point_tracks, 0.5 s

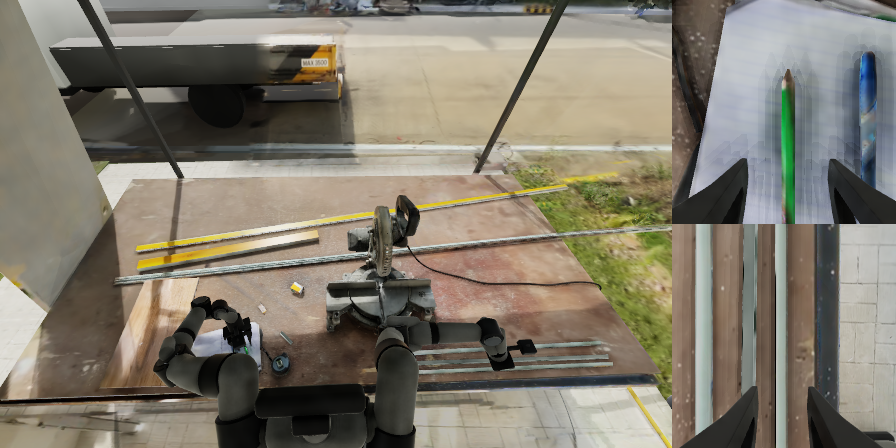R 573 474 1019, 49 58 65, 3 73 -68, 25. L -355 468 1136, 21 90 37, -90 32 -29, 43. Camera 1187, -1 -68 -73
0: (496.5, 349.8, 0.941)
1: (498.4, 353.7, 1.035)
2: (503.8, 367.4, 1.004)
10: (233.9, 320.8, 1.091)
11: (236.2, 348.6, 1.127)
12: (252.3, 341.4, 1.145)

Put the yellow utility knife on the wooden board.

0: (496.5, 349.8, 0.941)
1: (498.3, 353.6, 1.035)
2: (503.9, 367.4, 1.004)
10: (235.9, 310.5, 1.058)
11: (238.2, 335.6, 1.113)
12: (254.4, 327.2, 1.134)
